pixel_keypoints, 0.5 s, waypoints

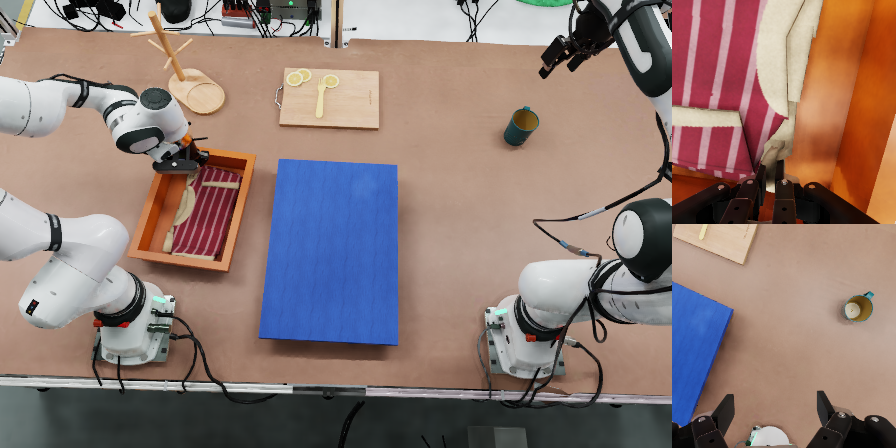R 477 -329 1000, -18 42 89, 90 -28 32, 79. L -440 -172 1423, -4 36 93, -100 0 -4, 12. Camera 1282, 2 -40 -92

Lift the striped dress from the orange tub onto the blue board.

R756207500702279501735268499 L349384472356416474362416473
